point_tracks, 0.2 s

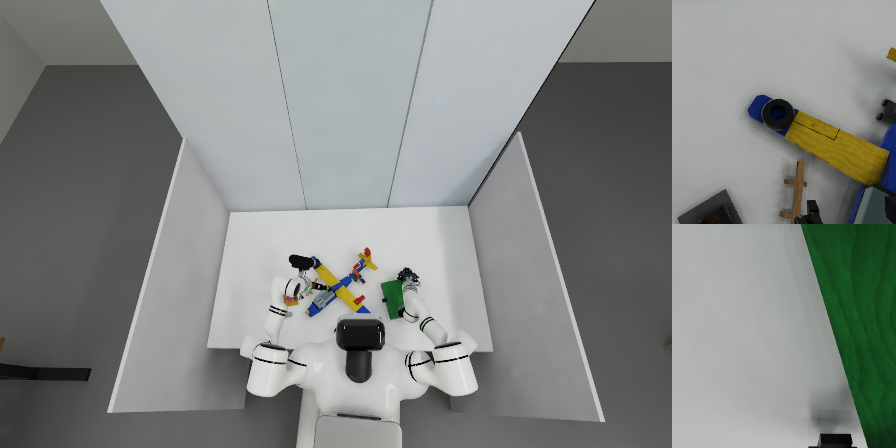R 316 213 1558, 13 -30 94, -99 -14 9, 21. L -81 253 1455, 24 18 95, 94 20 -27, 62. Camera 1522, -2 -46 -89
0: (409.1, 284.7, 1.445)
1: (412.0, 272.7, 1.556)
2: (402.6, 271.3, 1.560)
10: (307.0, 284.8, 1.341)
11: (325.5, 287.6, 1.444)
12: (307.2, 282.7, 1.467)

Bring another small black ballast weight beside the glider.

0: (409.2, 285.0, 1.443)
1: (409.7, 272.7, 1.555)
2: (405.1, 272.0, 1.557)
